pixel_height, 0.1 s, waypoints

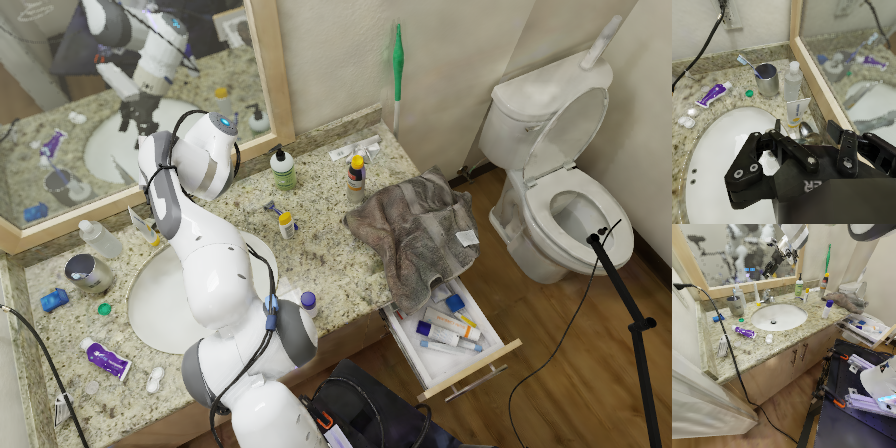R -471 948 545, -69 71 -15, -21 1 98, 79. Camera 1143, -1 89 46, 100 1 0

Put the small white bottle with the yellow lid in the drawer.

R152204189501498500499
